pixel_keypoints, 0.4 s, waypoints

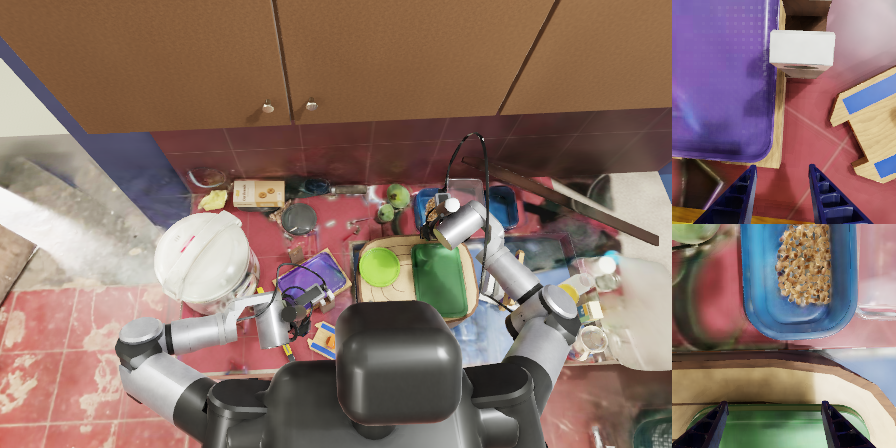R 304 31 1292, 0 4 100, 100 -3 0, 60. L -101 259 1228, 20 15 97, 60 76 -24, 35. Camera 1307, -1 -41 -91

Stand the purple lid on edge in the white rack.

R610514500586516500615515500 L454635517474643515463615516
